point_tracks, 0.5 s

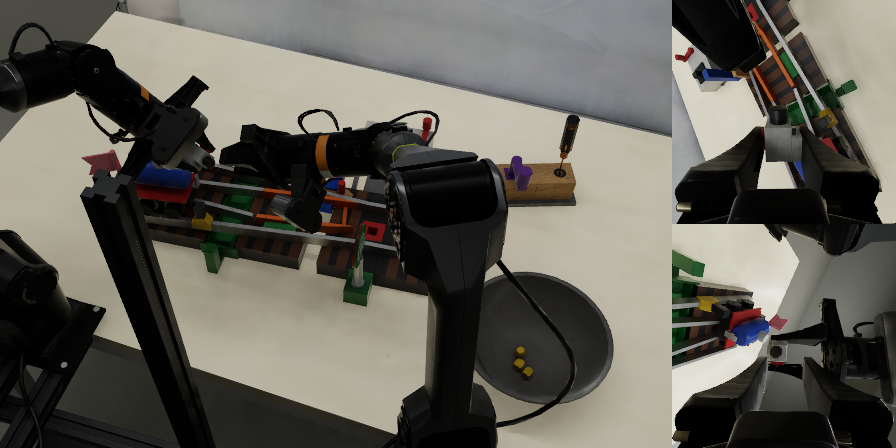R -132 -82 1019, -89 3 45, -43 -33 -84, 31. L -193 -96 1064, 49 39 78, -60 80 -2, 31. Camera 960, 0 -63 -78
0: (316.4, 156.1, 0.965)
1: (246.7, 169.7, 1.040)
2: (226.0, 154.3, 0.997)
10: (137.2, 111.3, 0.971)
11: (186.0, 169.6, 1.064)
12: (208.1, 140.4, 1.065)

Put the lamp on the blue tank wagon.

0: (316.3, 156.2, 0.965)
1: (246.7, 169.9, 1.040)
2: (225.9, 154.5, 0.998)
10: (137.6, 107.9, 0.958)
11: (195.0, 159.3, 1.049)
12: (204.3, 148.1, 1.049)
